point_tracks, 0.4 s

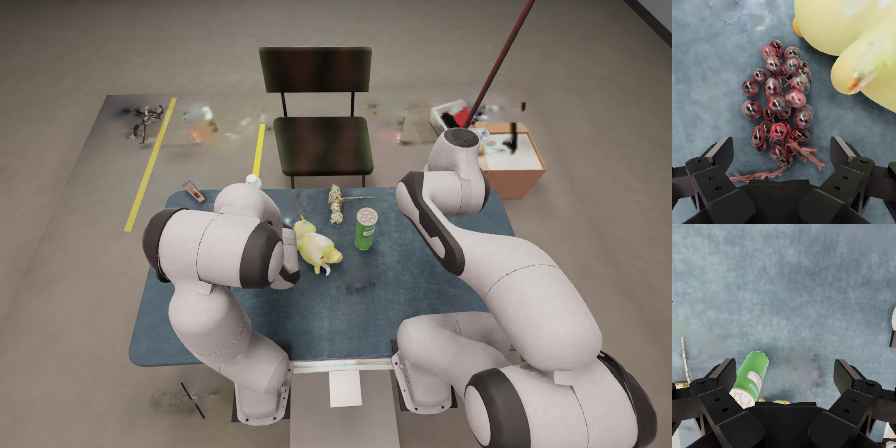R 245 -18 930, -2 48 88, 7 88 -48, 85. L -221 124 1159, 10 23 97, 94 28 -17, 85. Camera 1109, 0 -51 -86
0: (432.1, 194.7, 0.825)
1: (417.0, 202.6, 0.955)
2: (423.9, 233.9, 0.905)
10: (264.5, 253.5, 1.043)
11: (288.4, 262.7, 1.150)
12: (261.9, 254.0, 1.168)

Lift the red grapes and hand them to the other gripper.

10: (266.1, 253.7, 1.059)
11: (289.4, 262.7, 1.167)
12: (263.2, 254.1, 1.184)
